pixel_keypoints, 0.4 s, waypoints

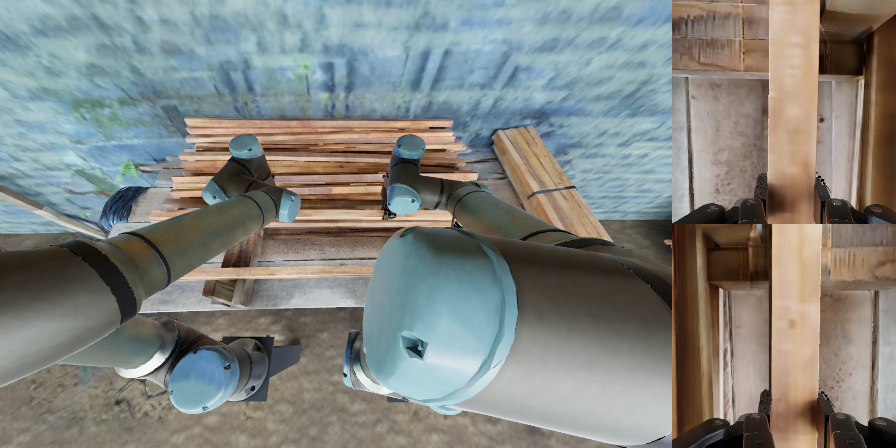R 184 -40 792, 0 49 87, 0 87 -49, 31. L -228 -39 793, 0 49 87, -1 -87 49, 32. Camera 826, 0 -49 -87

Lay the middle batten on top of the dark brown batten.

R555456508548481497548488517 L431455507441481496440488516
